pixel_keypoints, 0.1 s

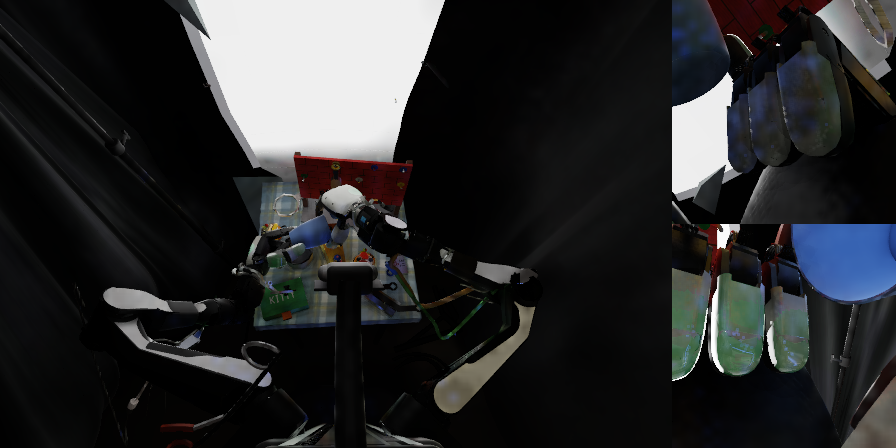R -28 11 961, -74 51 43, 34 85 -41, 74, tips 46 128 71, 58 32 86, 27 85 -5, 45 78 -12, 57 81 -32. L -103 42 958, 68 -69 -25, -26 -54 80, 59, tips 35 -115 75, 39 -33 83, 18 -76 6, 34 -76 -8, 48 -75 -21. Camera 1076, -1 -47 -88

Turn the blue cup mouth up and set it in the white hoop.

R524471500487495491493518510 L435567498462518480464529517t500500500
